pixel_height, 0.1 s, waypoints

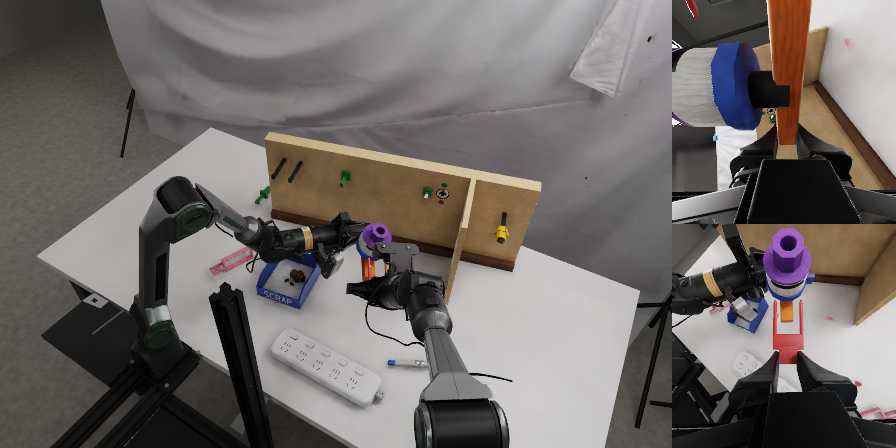R 88 814 632, -20 78 59, 98 21 5, 23. L 64 846 831, 93 15 33, -23 95 21, 22. Camera 1018, 0 70 71, 100 0 0

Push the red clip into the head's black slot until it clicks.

R381289209502500499477 L364232172501500500478
